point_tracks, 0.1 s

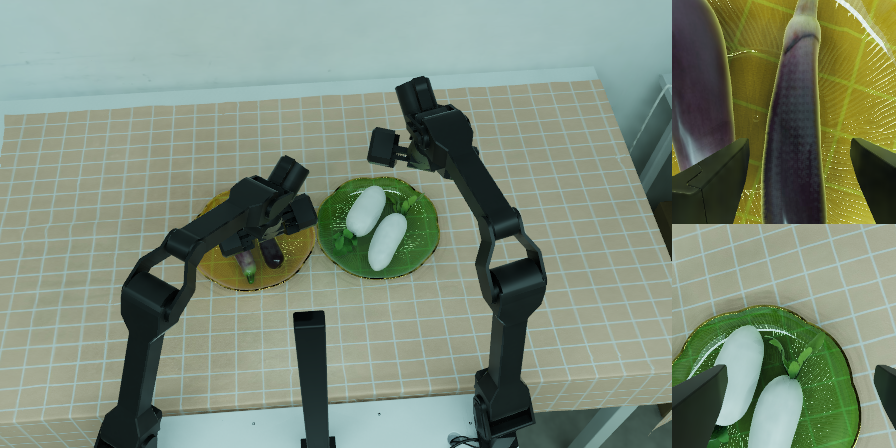R 149 -112 1334, -1 9 100, 98 20 -1, 74. L -135 17 1418, -9 19 98, 93 -34 15, 52. Camera 1250, 0 -56 -83
0: (426.4, 150.3, 1.215)
1: (392.3, 157.7, 1.335)
2: (442.9, 167.9, 1.334)
10: (266.2, 220.8, 1.301)
11: (283.7, 226.5, 1.424)
12: (248.9, 239.2, 1.413)

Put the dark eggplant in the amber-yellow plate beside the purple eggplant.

0: (426.4, 150.3, 1.215)
1: (392.4, 157.8, 1.335)
2: (442.8, 167.9, 1.334)
10: (260.7, 217.5, 1.294)
11: (279.1, 222.9, 1.416)
12: (244.3, 235.5, 1.406)
